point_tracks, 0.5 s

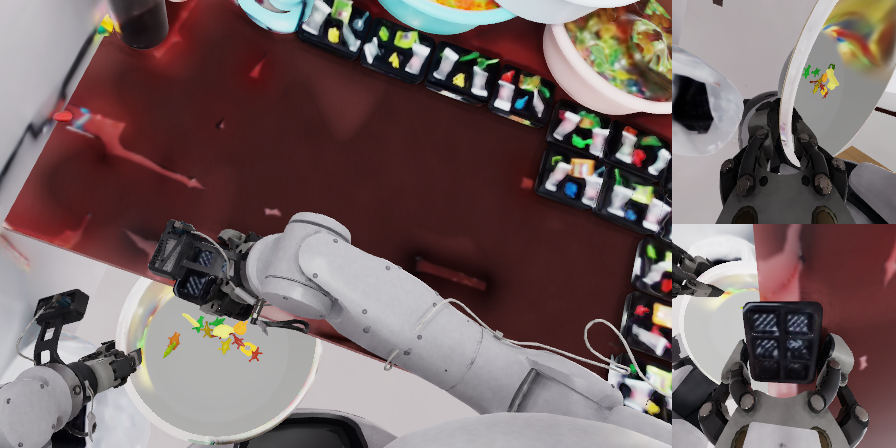R -167 75 841, -57 12 81, 30 -89 34, 99. L -302 197 871, 26 -7 96, 92 -27 -27, 7. Camera 854, 20 -29 -93
0: (257.5, 271.5, 0.743)
1: (203.3, 315.5, 0.821)
2: (233.9, 238.7, 0.861)
10: (76.7, 384.2, 0.756)
11: (139.8, 355.2, 0.868)
12: (124.4, 359.2, 0.875)

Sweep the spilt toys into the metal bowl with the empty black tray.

0: (279.4, 253.3, 0.726)
1: (222.6, 297.8, 0.806)
2: (254.8, 223.4, 0.846)
10: (76.8, 384.2, 0.756)
11: (137.8, 355.7, 0.869)
12: (126.6, 358.5, 0.874)
